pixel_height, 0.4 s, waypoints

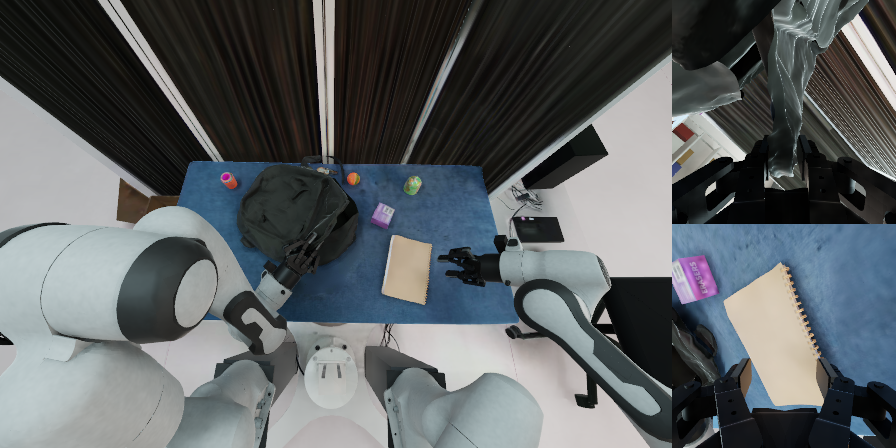R 346 749 156, -61 77 19, 57 59 -57, 55. L -53 728 228, 61 -8 79, -63 -65 43, 22. Camera 848, 1 93 36, 100 -1 0

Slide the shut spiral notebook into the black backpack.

R442276079519474497492 L314242127501501495478
